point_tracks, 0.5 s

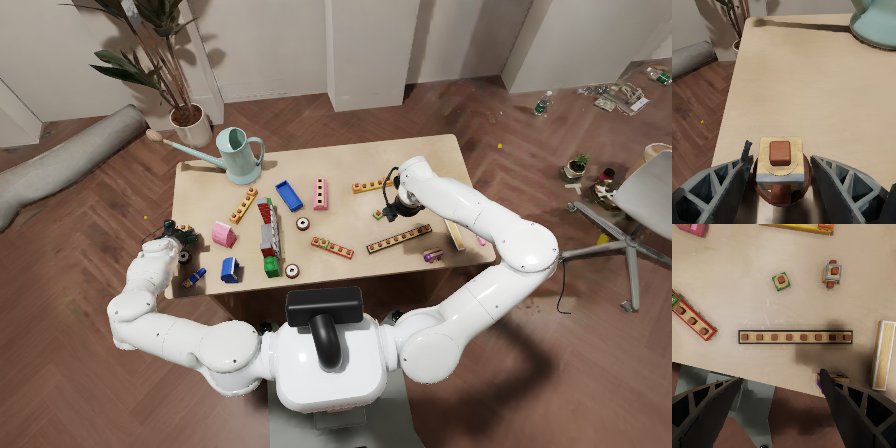R 207 -21 1196, -3 34 94, 93 -33 15, 60. L -559 27 1422, -4 -32 95, 100 -7 2, 46. Camera 1304, -2 -46 -89
0: (410.8, 201.8, 1.083)
1: (390.8, 221.4, 1.190)
2: (414.2, 213.0, 1.202)
10: (173.1, 243.0, 1.308)
11: (193.7, 230.5, 1.422)
12: (175.9, 231.8, 1.421)

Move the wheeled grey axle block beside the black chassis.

0: (410.7, 201.9, 1.083)
1: (390.7, 221.5, 1.190)
2: (414.2, 213.1, 1.202)
10: (167.4, 244.2, 1.245)
11: (187.3, 231.0, 1.361)
12: (168.3, 234.1, 1.357)
